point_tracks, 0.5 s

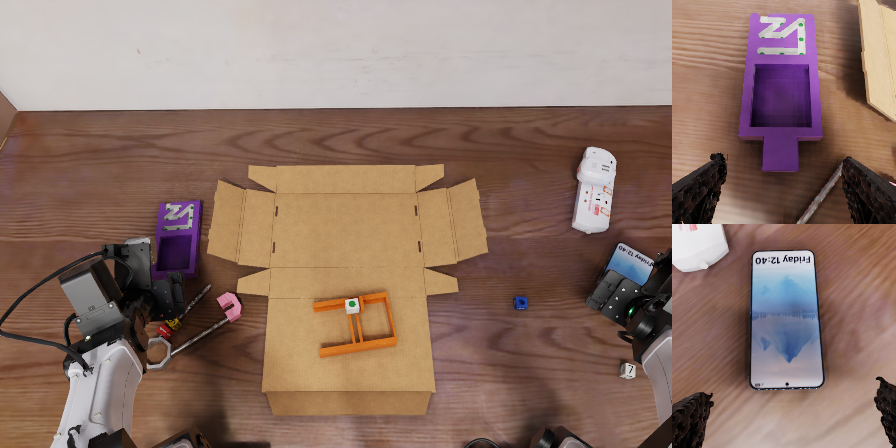R 489 128 761, 38 -5 93, 81 51 -30, 92. L -302 96 790, -3 -28 96, 100 -9 0, 68. Camera 818, -1 -50 -87
0: (651.9, 319.6, 0.650)
1: (599.8, 283.1, 0.778)
2: (668.1, 321.4, 0.744)
10: (131.4, 312.9, 0.675)
11: (185.0, 277.9, 0.790)
12: (133.7, 282.4, 0.790)

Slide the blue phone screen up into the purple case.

0: (637.7, 320.8, 0.690)
1: (590.7, 285.6, 0.818)
2: (654.8, 322.6, 0.785)
10: (141.8, 314.3, 0.714)
11: (190.5, 281.1, 0.830)
12: (141.4, 285.3, 0.828)
